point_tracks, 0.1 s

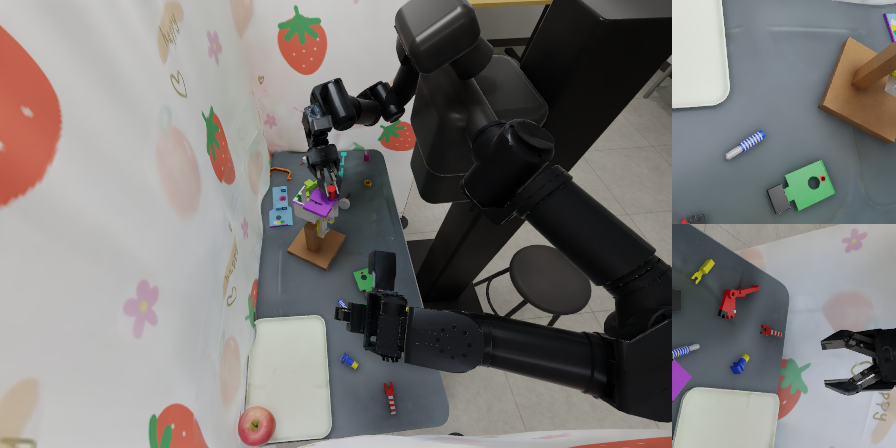R -13 -89 858, 26 96 -6, -95 25 -17, 22. L 41 203 709, -23 19 95, 97 16 21, 59. Camera 956, 0 -56 -83
0: (320.0, 149.4, 0.865)
1: (338.7, 189.6, 0.861)
2: (323.9, 193.1, 0.854)
10: (372.6, 319.8, 0.594)
11: (370.8, 316.0, 0.717)
12: (337.3, 312.6, 0.701)

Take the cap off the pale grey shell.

0: (322.6, 150.2, 0.863)
1: (337.4, 191.3, 0.858)
2: (330.4, 193.0, 0.854)
10: (372.6, 319.9, 0.594)
11: (370.5, 316.0, 0.717)
12: (337.6, 312.7, 0.701)
